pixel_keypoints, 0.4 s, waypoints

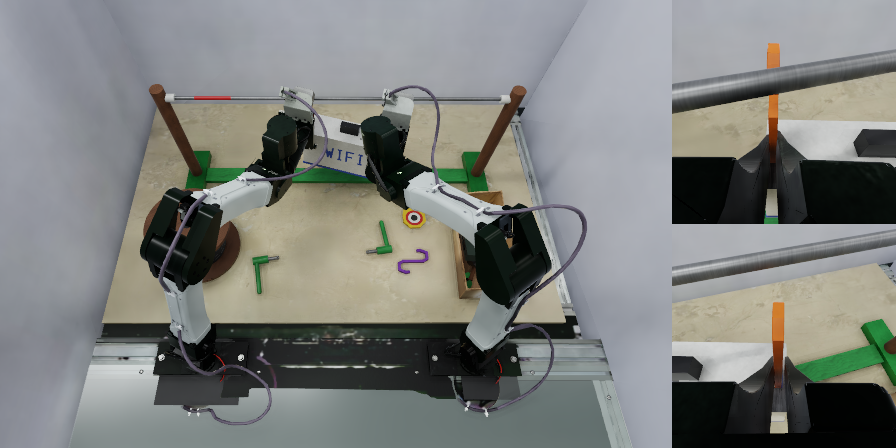R 131 -212 959, 25 -71 66, 97 23 -12, 6. L -64 -255 985, 27 -81 52, 96 25 -11, 6. Camera 957, 1 -48 -88

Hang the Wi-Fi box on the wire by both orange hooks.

R548404473554352469562355470 L457388480477332473469329473
